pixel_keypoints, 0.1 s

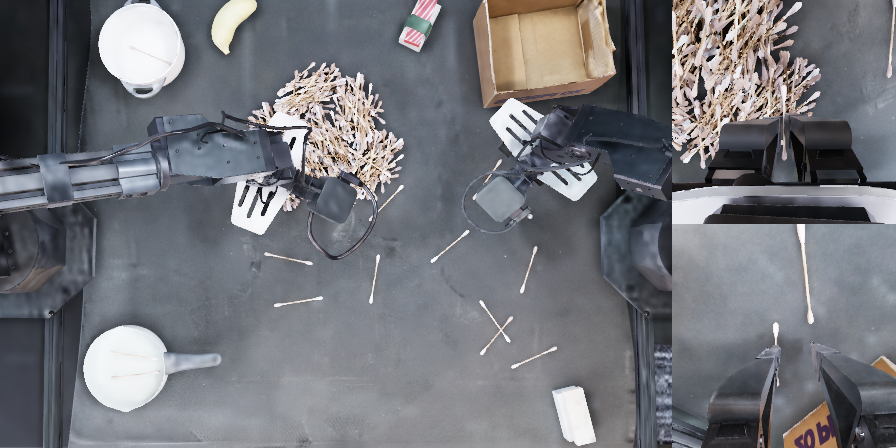R 267 -97 835, -2 2 100, -72 -69 0, 21. L -92 -62 817, -1 6 100, -37 93 -6, 1. Camera 858, -1 -5 -100

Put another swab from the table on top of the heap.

R716385517700423513676391516 L424412503433440503437424502
